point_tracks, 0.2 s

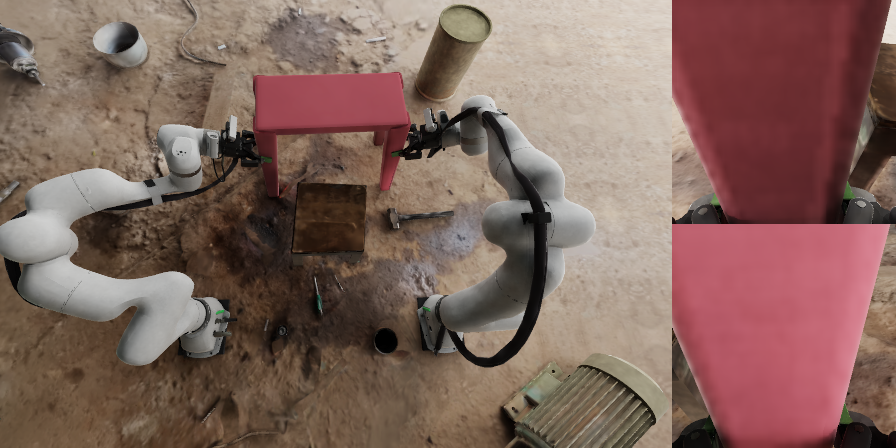R 212 -293 1026, -96 15 23, -5 -92 38, 67. L -241 -264 992, 93 4 36, 10 92 -37, 67. Camera 1175, 4 -31 -95
0: (425.2, 139.2, 0.998)
1: (393.7, 155.8, 1.010)
2: (390.8, 136.9, 1.043)
10: (234.7, 146.9, 0.949)
11: (269.9, 161.7, 0.976)
12: (269.7, 141.9, 1.008)

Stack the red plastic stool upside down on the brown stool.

0: (426.6, 135.7, 0.981)
1: (393.8, 148.1, 0.999)
2: (392.1, 137.7, 1.017)
10: (233.3, 143.4, 0.931)
11: (269.3, 153.3, 0.966)
12: (269.0, 142.7, 0.983)
